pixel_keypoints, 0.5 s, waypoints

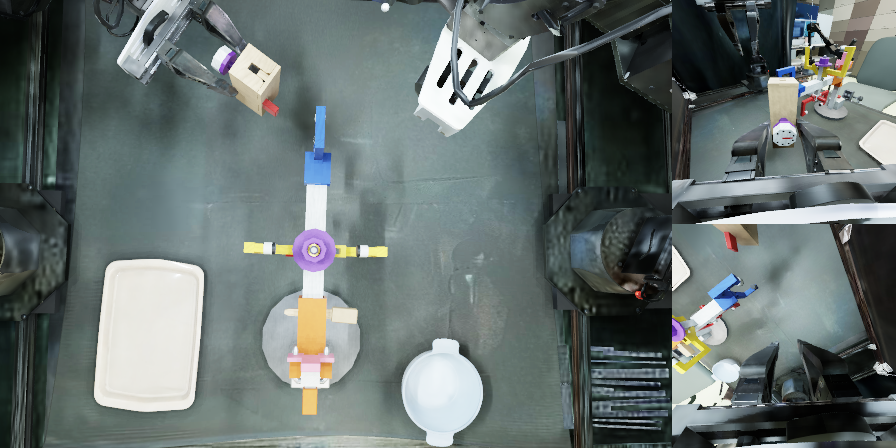R 104 -143 451, -19 2 98, 52 -84 12, 27. L -115 -181 524, 81 56 14, -56 82 -6, 37. Camera 699, 5 -7 -100

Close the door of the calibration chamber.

R669209497590316498616255498 L280192440355328498367311494
